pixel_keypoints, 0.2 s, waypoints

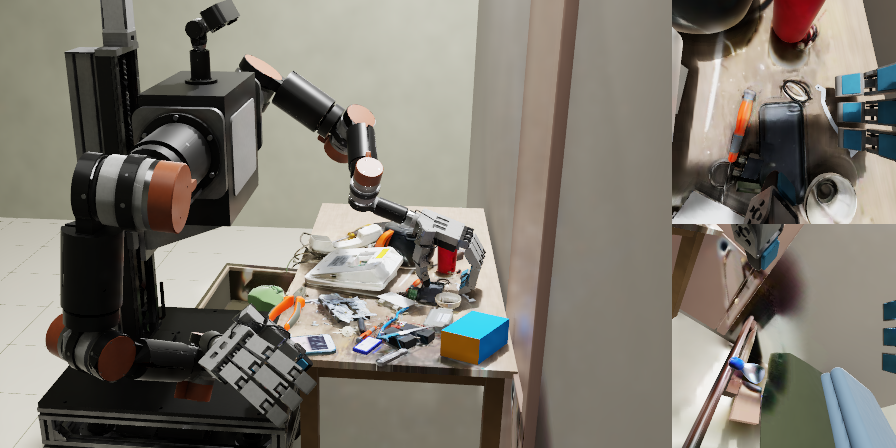R -69 278 1431, 75 64 16, 9 -34 94, 141, tips -101 -34 149, -164 -200 127, -135 -219 125, -105 -237 123. L 262 144 2011, -18 89 42, 95 6 29, 71, tips -103 56 141, -117 143 143, -88 158 142, -58 168 138. Camera 864, 0 -94 -34

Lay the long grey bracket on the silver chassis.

R411669500456769498468697502t500500500i500500500r500500500 L613521503619584504584583501t500500500i500499500m500500500r500500500
